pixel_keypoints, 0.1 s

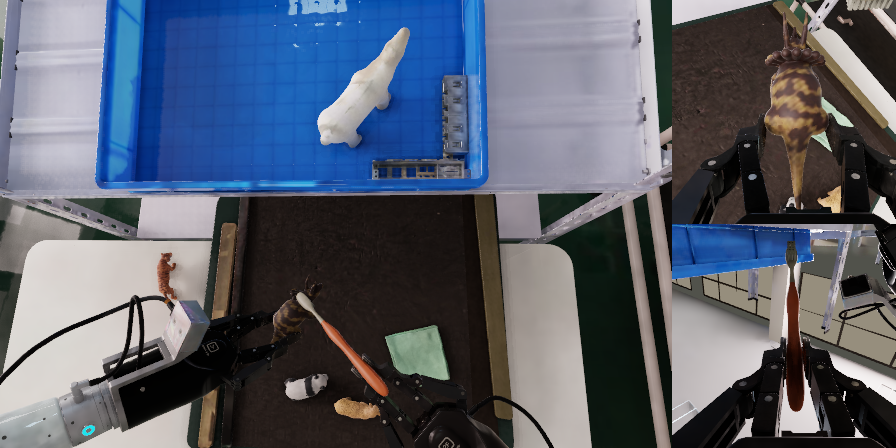R 34 168 490, -76 -64 14, -65 76 -1, 13. L -78 157 646, 78 -26 57, 61 50 -61, 47. Camera 895, -10 -23 -97

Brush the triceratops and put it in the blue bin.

R603815507528697507517717507 L375703486453657508446643466
